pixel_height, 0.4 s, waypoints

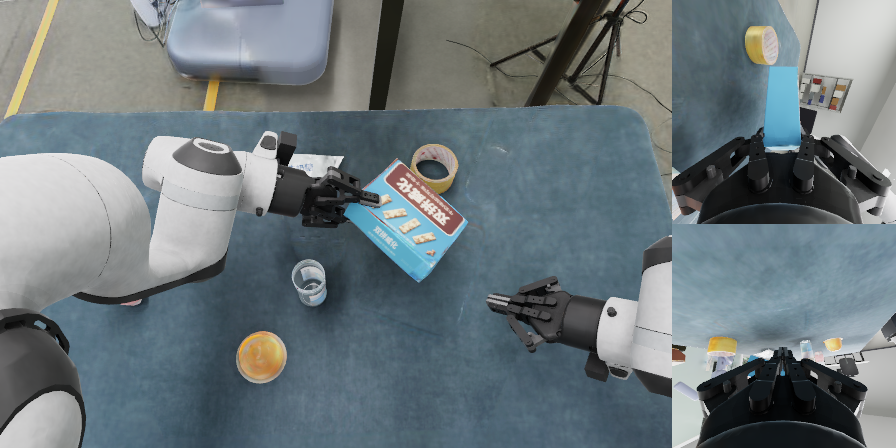R 246 757 194, -72 58 38, -51 -8 -86, 1. L 30 692 334, 93 37 -6, 38 -91 15, 43. Camera 871, -2 91 41, 100 2 0

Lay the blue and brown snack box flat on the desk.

R505330145518488533499 L357242209445477520460
